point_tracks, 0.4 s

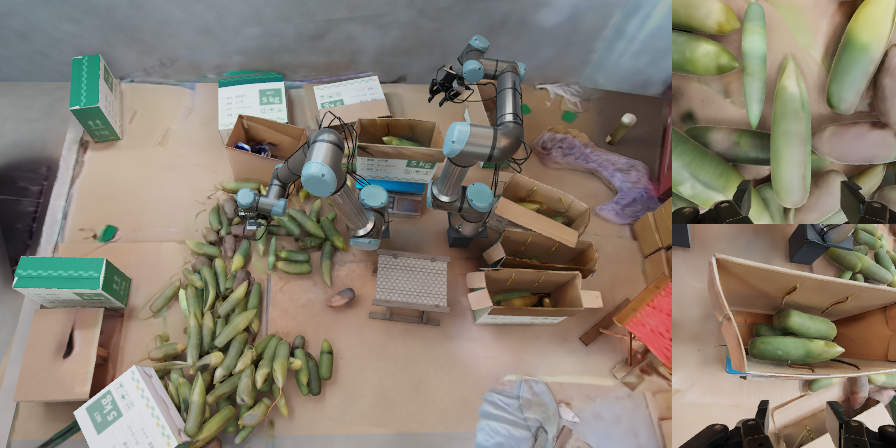R 426 -524 2025, -40 51 76, -92 -24 -32, 50. L -347 -18 2115, 0 27 96, -100 0 0, 74. Camera 2039, 0 -45 -89
0: (451.7, 80.8, 1.934)
1: (442.4, 104.2, 2.037)
2: (428.4, 99.0, 2.014)
10: (253.9, 212.0, 2.000)
11: (247.9, 219.9, 2.115)
12: (268.9, 219.9, 2.115)

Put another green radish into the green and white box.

0: (451.7, 80.8, 1.934)
1: (442.3, 104.2, 2.036)
2: (428.4, 99.0, 2.014)
10: (259.6, 218.9, 2.050)
11: (251.9, 222.4, 2.164)
12: (270.4, 221.6, 2.173)
